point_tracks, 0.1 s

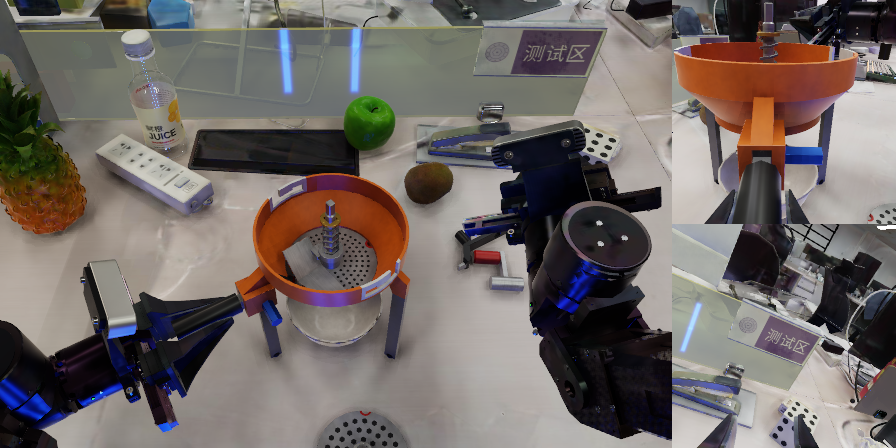R 217 -67 572, 17 -76 63, 89 -16 -43, 27. L -116 89 552, 88 -39 28, 48 67 -56, 20. Camera 604, 0 -65 -76
0: (559.4, 252.0, 0.497)
1: (525.8, 163.0, 0.582)
2: (574.4, 153.5, 0.562)
10: (95.6, 371.1, 0.518)
11: (225.4, 330.5, 0.541)
12: (210.5, 299.1, 0.563)

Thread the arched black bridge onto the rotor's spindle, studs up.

0: (544.8, 240.4, 0.504)
1: (525.8, 162.0, 0.596)
2: (575.2, 159.3, 0.576)
10: (95.6, 371.1, 0.518)
11: (221.5, 322.3, 0.546)
12: (214.1, 306.8, 0.558)
